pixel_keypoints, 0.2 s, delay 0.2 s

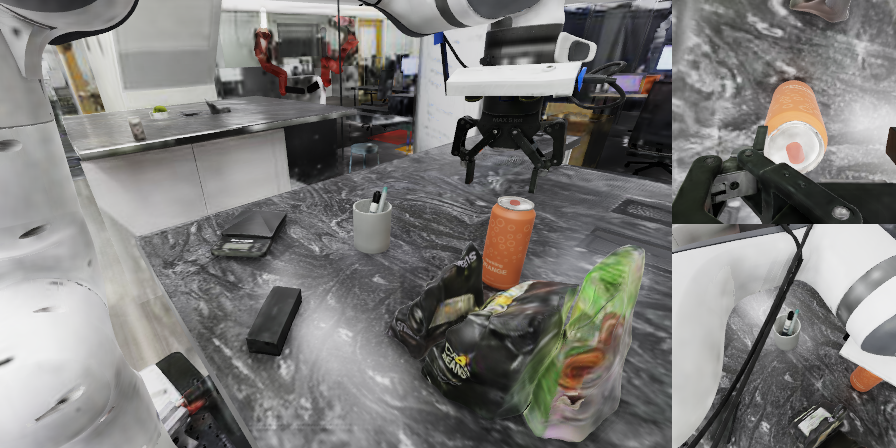R 255 -57 521, 7 90 43, -79 -22 57, 87. Camera 385, -4 -89 -45

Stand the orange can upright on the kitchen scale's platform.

R694314492716444500641427493
